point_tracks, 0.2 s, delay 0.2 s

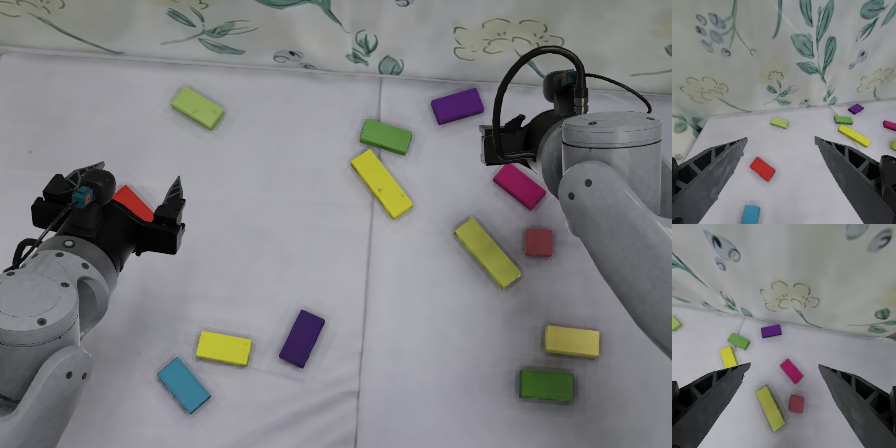R 209 -97 1008, -4 -23 97, 100 -8 2, 78. L -202 -44 974, 16 -57 81, 98 19 -7, 78. Camera 1097, 0 -33 -94
0: (564.3, 150.1, 0.891)
1: (487.2, 136.1, 1.007)
2: (579.5, 128.7, 1.009)
10: (95.1, 250.4, 0.877)
11: (185.0, 190.1, 0.970)
12: (92.0, 172.3, 0.977)

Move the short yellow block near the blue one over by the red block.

0: (580.9, 182.2, 0.893)
1: (506.3, 178.2, 1.008)
2: (567.9, 160.2, 1.014)
10: (116.4, 266.7, 0.881)
11: (202.4, 225.5, 0.987)
12: (110.7, 208.3, 0.994)
